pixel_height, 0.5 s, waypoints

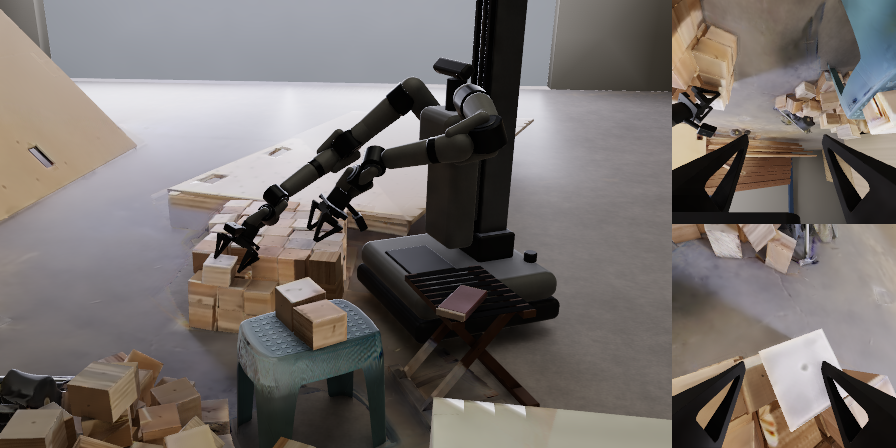R -328 822 1910, -52 74 -43, -82 -28 50, 90. L -57 637 1686, -60 79 -14, 22 0 -97, 89. Camera 1050, 0 34 94, 100 0 0

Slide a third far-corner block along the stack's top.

R238264217512489489500 L315232409501501499501
